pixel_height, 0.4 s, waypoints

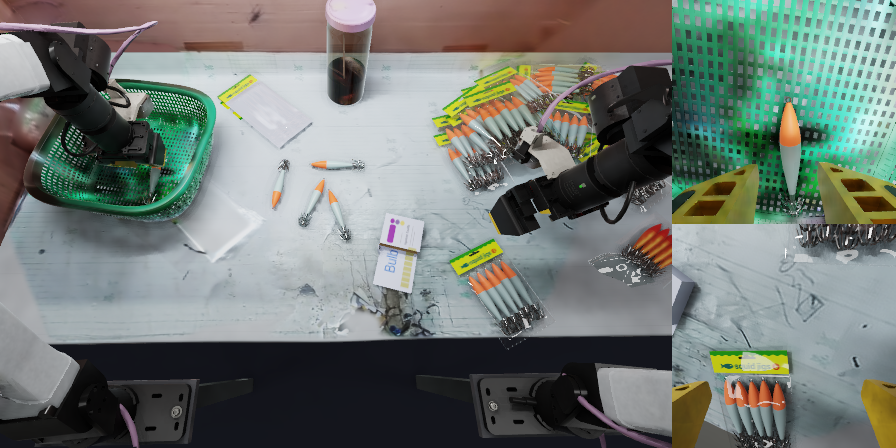R 298 459 222, -22 97 8, 91 18 37, 94. L -354 500 349, -3 99 12, 100 3 4, 37. Camera 550, 0 91 41, 100 0 0

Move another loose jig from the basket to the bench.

R524273070492494506501 L145162049500501498501
